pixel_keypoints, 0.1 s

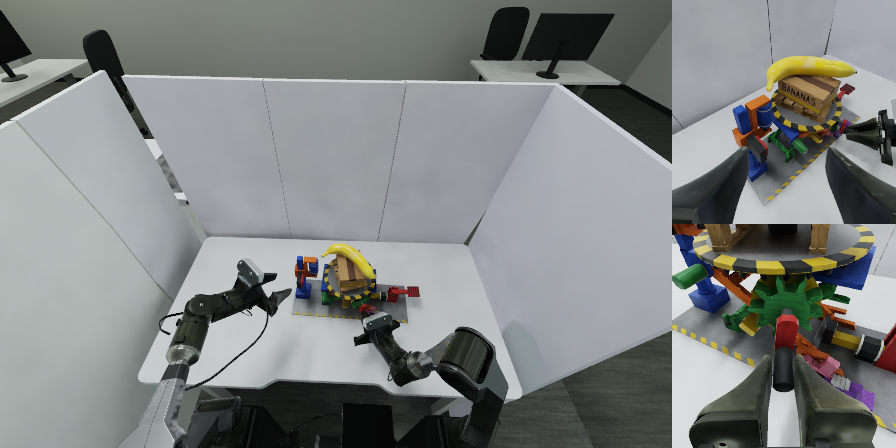R 97 307 887, -36 -31 88, 92 -28 27, 16. L -151 164 734, 63 -12 77, 70 52 -49, 61. Camera 944, 0 -68 -73

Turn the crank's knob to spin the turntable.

R545677484522639484529634482 L405612500455606497435575502
